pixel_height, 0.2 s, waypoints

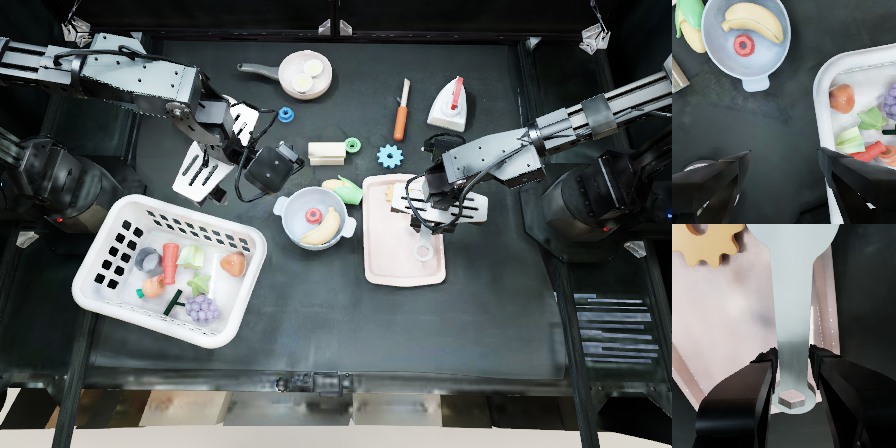R 167 732 264, 2 100 0, 98 -2 -18, 19. L -159 602 294, 3 100 -1, -46 0 -89, 53. Camera 784, 0 94 35, 100 0 0

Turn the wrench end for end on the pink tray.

R424228056500464501481 L236182171501499503502
